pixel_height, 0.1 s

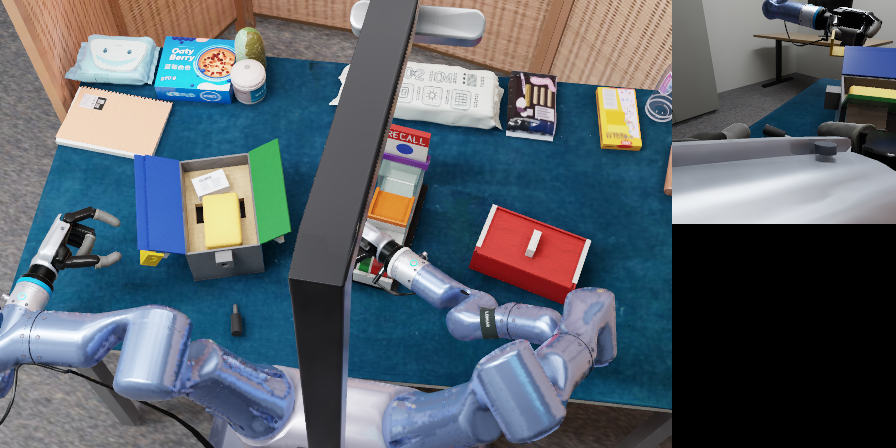R -36 1337 675, -91 7 -41, -41 -1 91, 53, tips -23 69 136, -29 140 136, -29 83 76, -47 87 73, -63 88 64. L -388 1285 681, 99 1 16, -16 -1 99, 51, tips 33 73 136, 38 143 134, 36 85 76, 53 87 71, 71 91 66. Camera 1463, 0 87 48, 100 0 0

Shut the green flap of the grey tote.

R316256126500500500497t500500500i500500500m500500500r500500500l500500500 L113251166491493491499
